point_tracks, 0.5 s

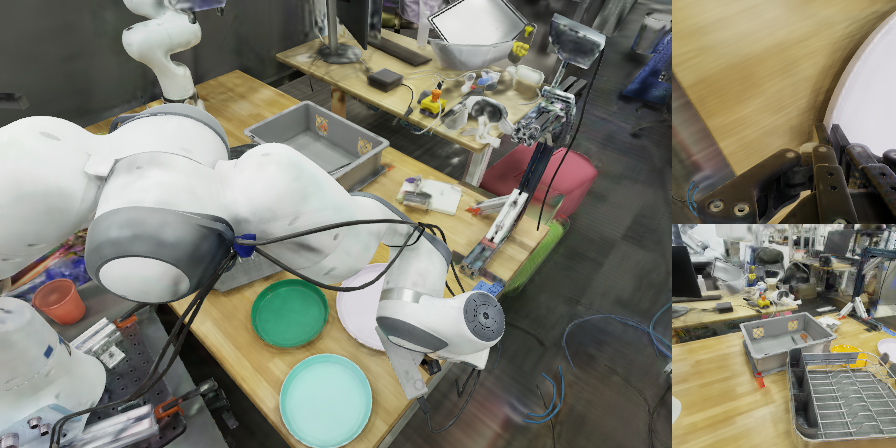R 161 268 859, -15 41 90, -38 -86 33, 7. Camera 822, 0 -70 -71
0: (429.3, 338.6, 0.751)
1: (412.2, 352.8, 0.855)
2: (406.8, 340.9, 0.863)

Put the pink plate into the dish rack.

0: (439.6, 300.0, 0.660)
1: (418.3, 320.0, 0.764)
2: (413.6, 310.3, 0.771)
